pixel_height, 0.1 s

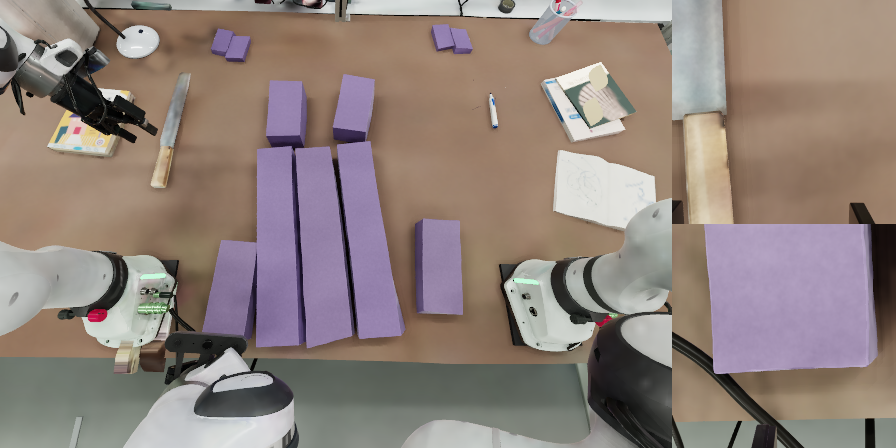R -259 601 -134, -28 95 11, 95 29 -10, 0. L -497 581 407, 40 91 -7, 91 -40 -1, 85. Camera 695, 1 96 28, 100 -1 0

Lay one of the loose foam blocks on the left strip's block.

R211362093500500500500 L155138141495499508501
